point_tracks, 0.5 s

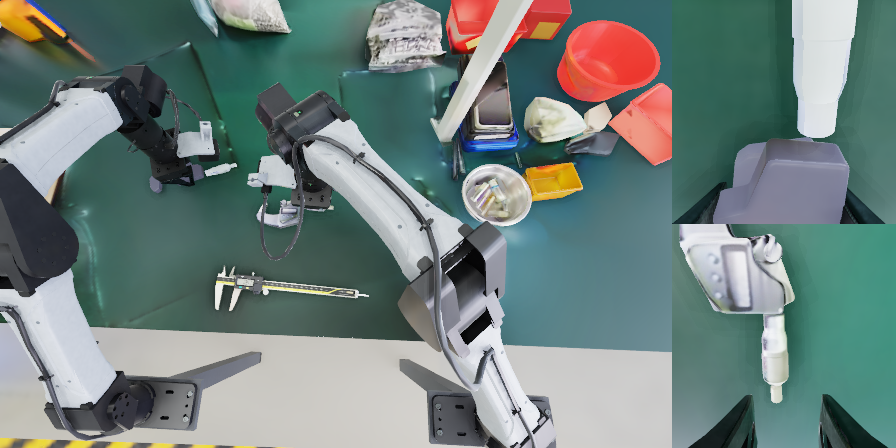R -43 -59 597, -4 23 97, 8 -97 23, 33. L -338 -118 690, 4 31 95, 31 90 -30, 49. Camera 624, -2 -31 -95
0: (312.3, 168.9, 0.480)
1: (313.0, 206.7, 0.590)
2: (315.6, 181.2, 0.603)
10: (155.4, 142.7, 0.576)
11: (190.1, 185.4, 0.679)
12: (185.0, 159.6, 0.700)

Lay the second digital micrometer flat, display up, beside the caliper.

0: (312.3, 168.9, 0.480)
1: (313.0, 207.0, 0.590)
2: (315.6, 180.9, 0.603)
10: (140.3, 128.3, 0.533)
11: (178.2, 167.6, 0.643)
12: (176.2, 157.1, 0.651)
